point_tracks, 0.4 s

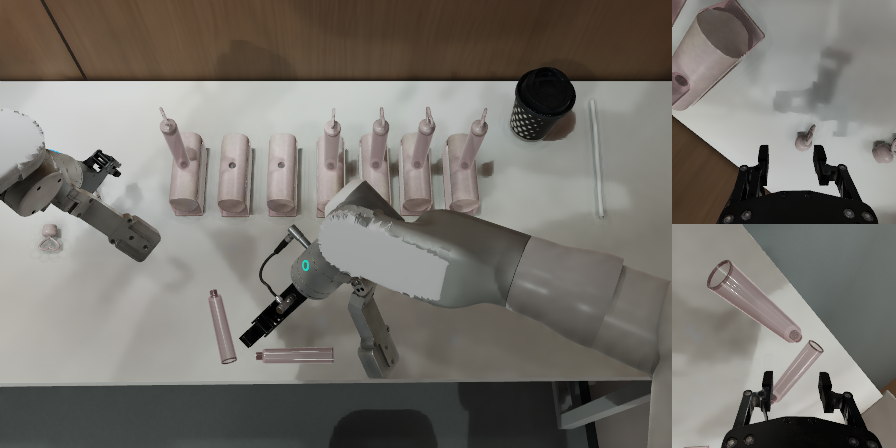R -97 134 832, -52 52 68, -50 46 -73, 42. L -332 -56 895, -1 0 100, -64 77 -1, 42. Camera 872, 2 -42 -91
0: (306.5, 284.5, 0.750)
1: (275.5, 312.7, 0.854)
2: (247.5, 340.1, 0.809)
10: (65.3, 178.3, 0.775)
11: (86.4, 201.2, 0.895)
12: (114.4, 167.4, 0.895)

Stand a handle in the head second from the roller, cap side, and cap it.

0: (300.0, 295.0, 0.731)
1: (278.5, 315.8, 0.843)
2: (258.3, 354.8, 0.803)
10: (75.7, 183.8, 0.786)
11: (81.8, 201.4, 0.902)
12: (116.1, 172.4, 0.907)
